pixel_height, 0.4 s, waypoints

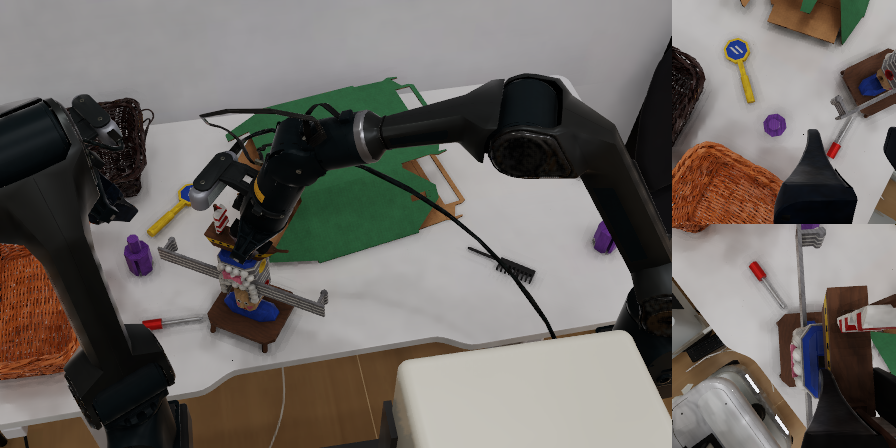R -115 788 622, -32 94 14, 39 0 92, 26. L -298 749 664, 39 86 34, 66 0 -75, 50. Camera 989, 0 77 64, 100 0 0

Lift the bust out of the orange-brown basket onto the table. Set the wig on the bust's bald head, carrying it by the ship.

R251246189501500501474 L117200239500500500499
